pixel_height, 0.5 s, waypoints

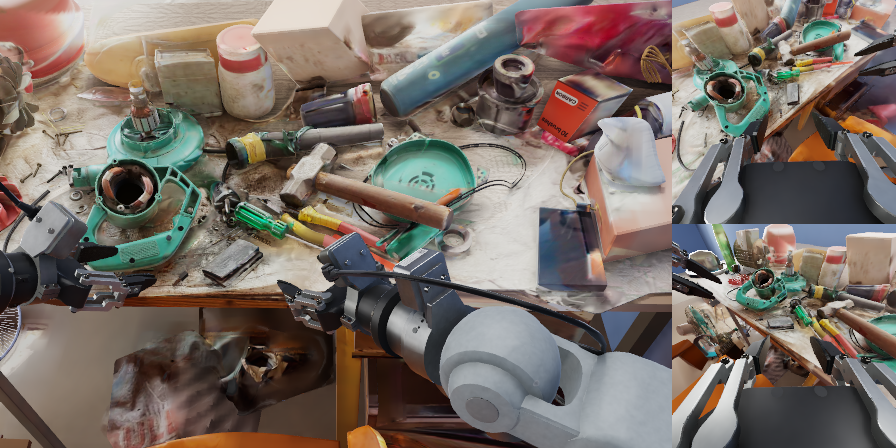R -39 616 443, -56 50 66, 76 0 65, 59. L -238 601 440, 45 68 59, 79 0 -61, 61. Camera 724, 0 77 64, 100 0 0

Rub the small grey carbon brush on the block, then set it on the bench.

R303273108500500500501 L126268136500500499509
